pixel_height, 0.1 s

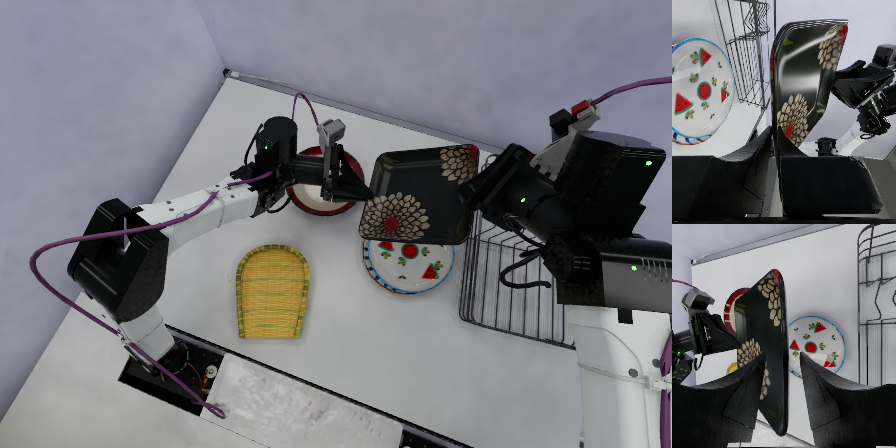R 216 456 221, -10 64 76, 86 44 -26, 38. L 55 552 267, 99 13 -5, 13 -99 -2, 7. Camera 748, -1 94 34, 100 1 0

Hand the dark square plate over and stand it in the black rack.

R471194285498500500462 L367193196500500500493
